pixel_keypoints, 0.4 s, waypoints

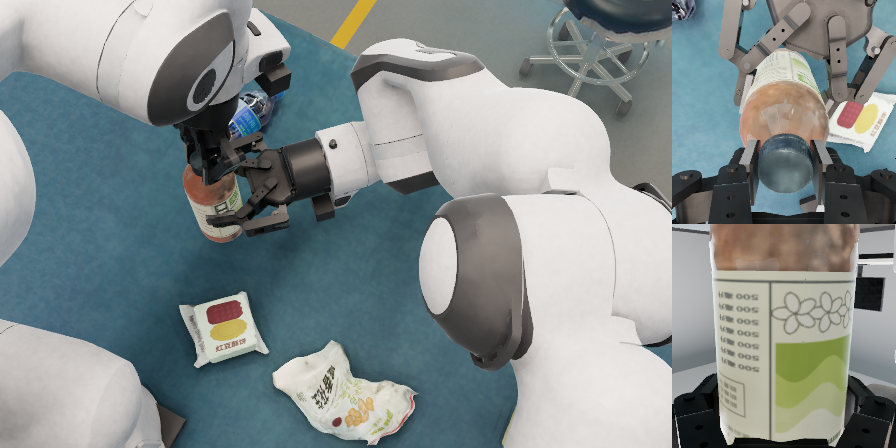R -164 -35 943, -95 28 -12, 31 88 -37, 55. L -157 -74 857, -15 50 85, 60 73 -32, 29. Camera 1008, 0 -39 -92

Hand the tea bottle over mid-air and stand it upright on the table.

R466420501369407507388511495 L368309499372415505364398494
